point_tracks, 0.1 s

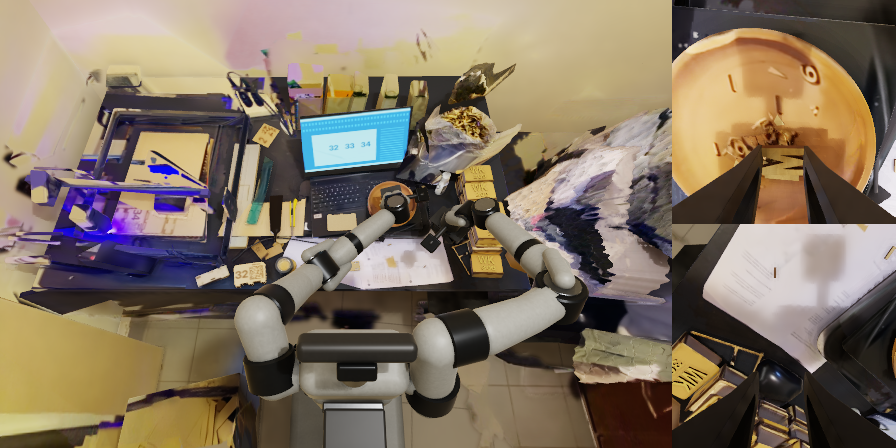R 326 38 1189, 1 44 90, -70 -64 32, 31. L 195 -53 1309, 17 18 97, 20 96 -21, 29. Camera 1218, -1 -47 -88
0: (453.2, 218.8, 1.081)
1: (449.5, 242.0, 1.181)
2: (436.3, 231.2, 1.197)
10: (393.3, 199.6, 1.193)
11: (395.8, 215.0, 1.304)
12: (392.5, 201.2, 1.314)

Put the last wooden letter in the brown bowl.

0: (453.2, 218.7, 1.081)
1: (449.6, 242.1, 1.181)
2: (436.3, 231.1, 1.197)
10: (393.4, 201.4, 1.201)
11: (396.4, 217.6, 1.311)
12: (392.5, 200.9, 1.323)
